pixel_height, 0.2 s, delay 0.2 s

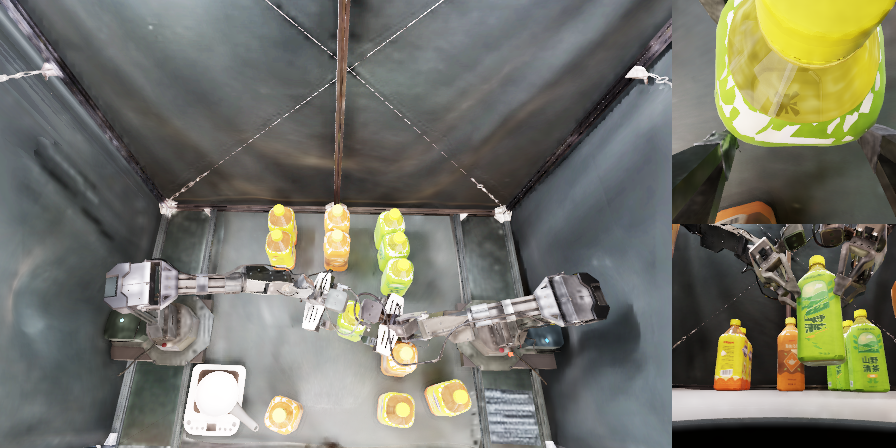R 101 1079 216, -56 81 20, 32 -1 95, 68. L 30 1074 239, 63 75 -19, 29 -1 96, 68. Camera 1251, 2 90 43, 100 -2 0

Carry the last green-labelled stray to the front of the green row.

R376312163499486502484 L353307167500486500484
